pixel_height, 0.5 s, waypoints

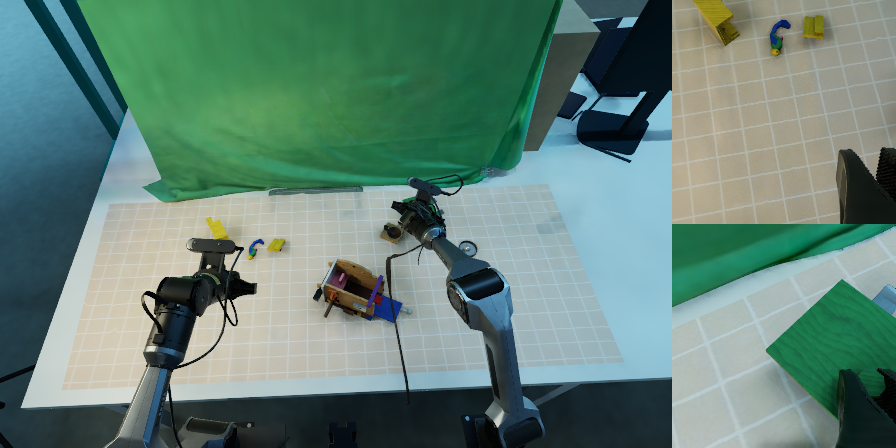R 218 965 692, 21 74 64, 92 7 -39, 14. L -233 775 384, 6 84 54, 99 0 -12, 16. Camera 1027, -2 83 56, 100 2 0

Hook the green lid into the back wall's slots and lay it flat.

R401206149498484504486 L231280252500500500501
